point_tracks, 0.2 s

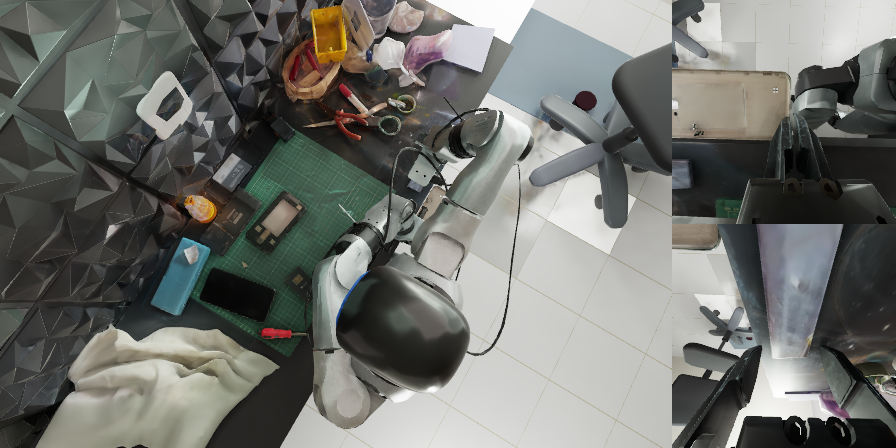R 235 -178 963, 19 -11 98, -85 -51 11, 59. L 174 40 932, 35 38 86, -50 85 -17, 1. Camera 921, 0 -19 -98
0: (439.5, 143.7, 0.846)
1: (451.4, 156.4, 0.959)
2: (421.7, 139.7, 0.967)
10: (401.4, 221.3, 0.829)
11: (410.5, 245.5, 0.931)
12: (414.8, 237.6, 0.934)

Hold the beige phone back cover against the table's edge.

0: (441.0, 140.5, 0.832)
1: (453.2, 154.0, 0.944)
2: (422.5, 136.8, 0.953)
10: (401.4, 221.3, 0.829)
11: (410.6, 245.4, 0.931)
12: (414.7, 237.8, 0.934)
